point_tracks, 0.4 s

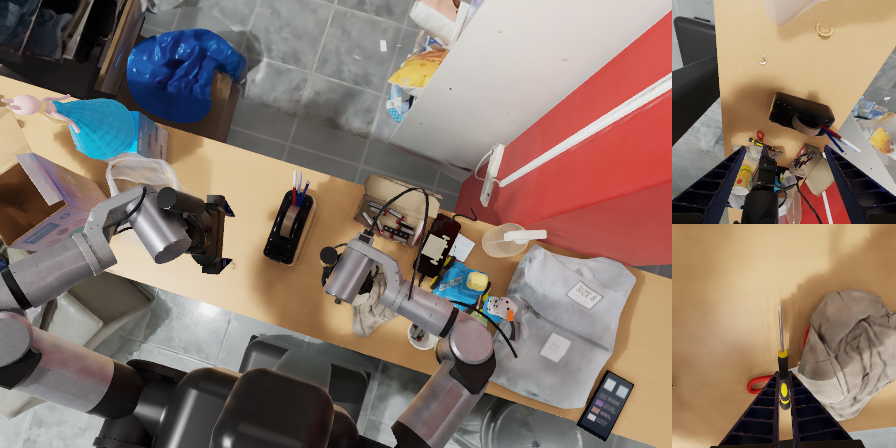R 29 141 1302, 1 11 99, 91 42 -6, 12. L -228 29 1102, 19 11 97, 4 -99 11, 92. Camera 1338, -2 -11 -99
0: (348.3, 279.8, 1.183)
1: (341.9, 277.3, 1.303)
2: (353.4, 282.7, 1.301)
10: (204.7, 232.2, 0.985)
11: (231.1, 211.6, 1.108)
12: (227.8, 263.8, 1.096)

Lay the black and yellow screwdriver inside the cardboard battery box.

0: (349.3, 278.4, 1.132)
1: (345.1, 276.9, 1.251)
2: (352.7, 280.1, 1.250)
10: (204.7, 232.2, 0.985)
11: (231.1, 211.5, 1.108)
12: (227.7, 264.0, 1.096)
